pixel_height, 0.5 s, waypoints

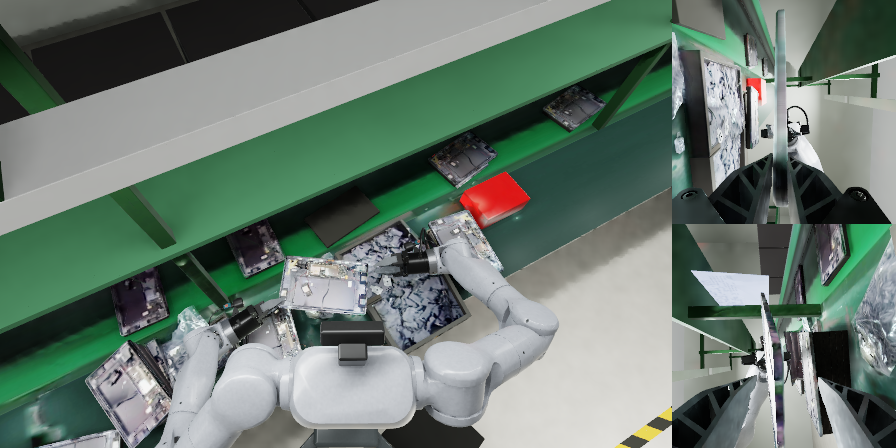R 113 1099 443, -99 14 -10, 15 99 -5, 41. L -172 1087 335, 84 3 54, 4 -100 0, 8. Camera 1292, -1 88 48, 100 1 0

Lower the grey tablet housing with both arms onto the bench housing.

R349283206502457516499 L270318206499530497492
